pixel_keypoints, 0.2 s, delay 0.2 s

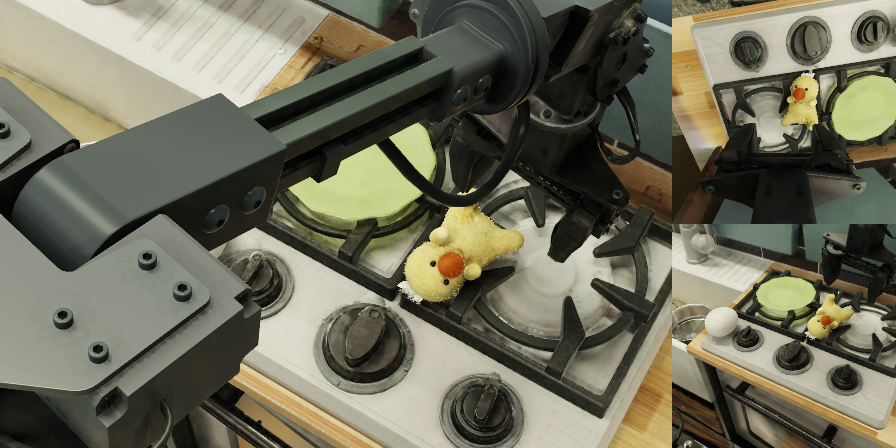R 99 -13 586, -1 48 88, -76 -58 31, 56. Camera 590, 0 -53 -85

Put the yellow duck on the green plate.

R664268539689535527583415530
